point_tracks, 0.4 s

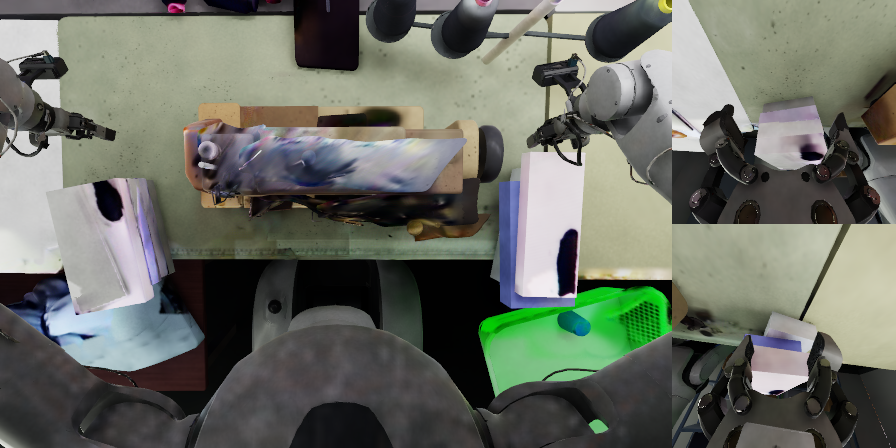R 433 -171 800, 3 8 100, 98 -18 -2, 79. L -513 -177 800, 1 7 100, 100 -1 -1, 117. Camera 938, -1 7 -100
0: (585.1, 119.5, 0.681)
1: (525.6, 144.3, 0.801)
2: (574.1, 135.2, 0.800)
10: (37.6, 116.3, 0.681)
11: (116.5, 136.1, 0.800)
12: (49.2, 137.1, 0.801)

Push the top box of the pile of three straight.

0: (582.7, 134.7, 0.682)
1: (524.2, 157.8, 0.803)
2: (572.2, 147.7, 0.801)
10: (37.5, 116.4, 0.681)
11: (116.7, 136.1, 0.800)
12: (48.8, 137.2, 0.801)
